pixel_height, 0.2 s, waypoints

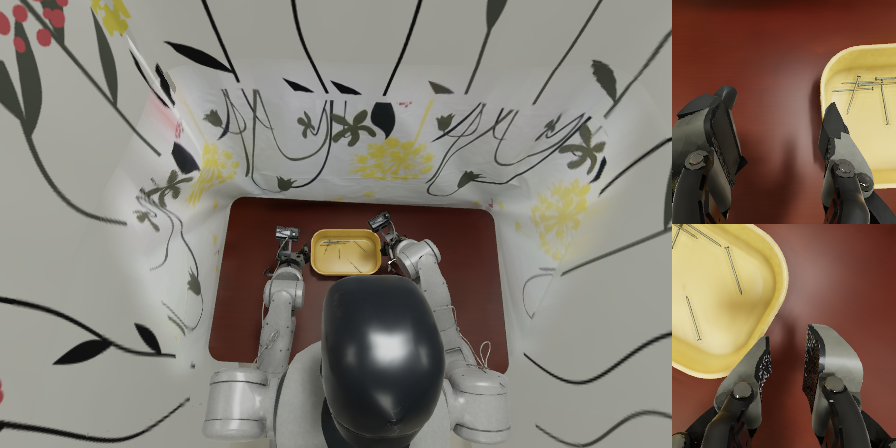R 180 1191 396, -21 85 48, 85 -8 51, 22. L -122 1171 376, 2 64 77, 100 2 -5, 51. Camera 1332, 1 93 36, 100 -1 0

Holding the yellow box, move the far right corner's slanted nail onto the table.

R373243119485483488487 L307251138496498500499
